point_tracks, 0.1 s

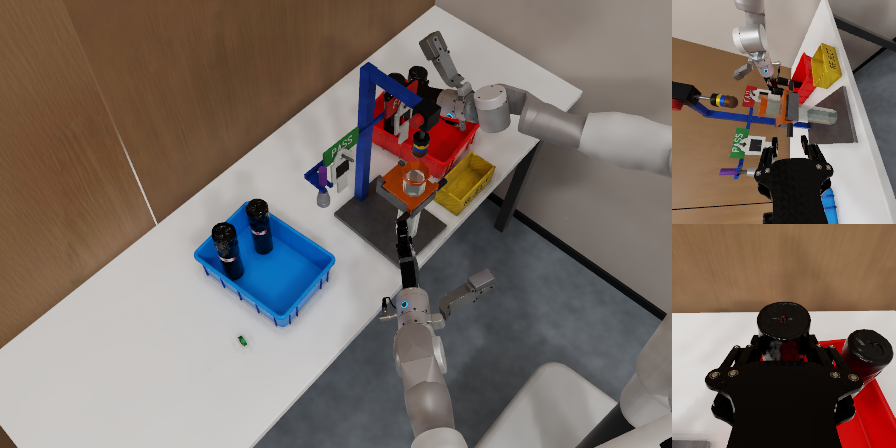R 132 -293 1412, -65 -28 70, 69 -61 39, 42. L 131 20 1209, -2 -76 65, 28 62 74, 44. Camera 1183, 0 -55 -84
0: (437.5, 99.4, 1.328)
1: (386.7, 99.0, 1.400)
2: (405.1, 84.1, 1.424)
10: (411.6, 286.8, 1.132)
11: (408.8, 244.4, 1.233)
12: (402.0, 223.9, 1.185)

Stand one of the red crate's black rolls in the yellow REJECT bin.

0: (440.4, 89.7, 1.300)
1: (394.2, 84.1, 1.378)
2: (400.2, 79.3, 1.386)
10: (416.5, 285.9, 1.128)
11: (414.9, 243.3, 1.229)
12: (404.5, 223.3, 1.183)
